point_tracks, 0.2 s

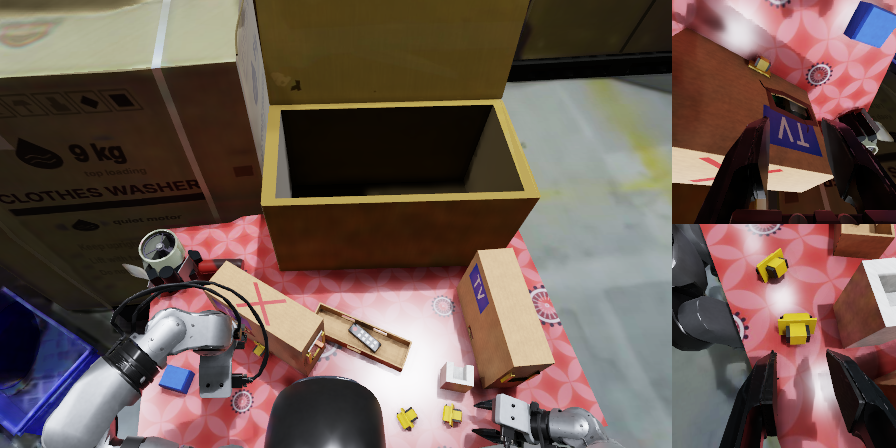R 270 369 776, -71 22 67, 25 -81 53, 38. L -194 206 731, -10 33 94, -99 -2 -10, 40. Camera 899, 0 -55 -83
0: (545.6, 426.1, 0.695)
1: (477.8, 435.5, 0.760)
2: (480.0, 403.0, 0.791)
10: (215.8, 334.7, 0.619)
11: (210.4, 339.6, 0.728)
12: (244.4, 339.4, 0.734)

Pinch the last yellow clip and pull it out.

0: (548.9, 428.4, 0.692)
1: (481.4, 438.0, 0.759)
2: (483.8, 405.1, 0.791)
10: (221.0, 343.6, 0.649)
11: (220.5, 342.9, 0.764)
12: (251.6, 349.1, 0.762)
